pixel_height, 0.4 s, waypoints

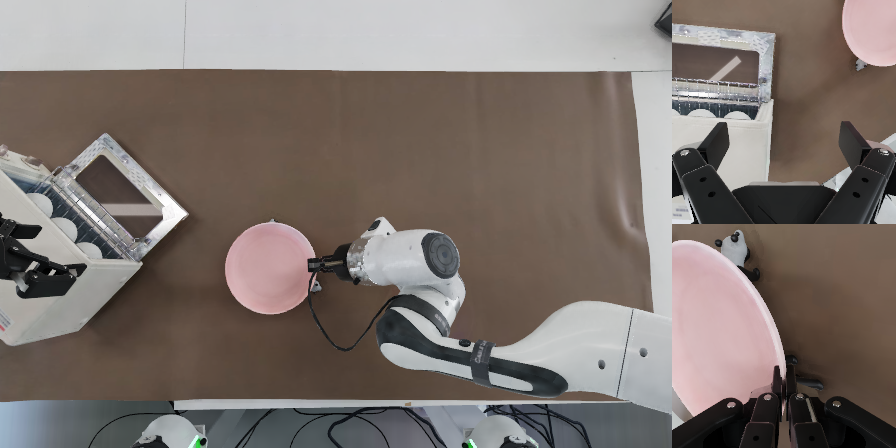R -48 808 -4, -59 80 -5, 80 60 6, 5. L -404 534 18, 8 99 6, 78 -2 -62, 88. Camera 879, 0 99 11, 100 0 0

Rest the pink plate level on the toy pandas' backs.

R315265073500500499524 L061246332493501506501
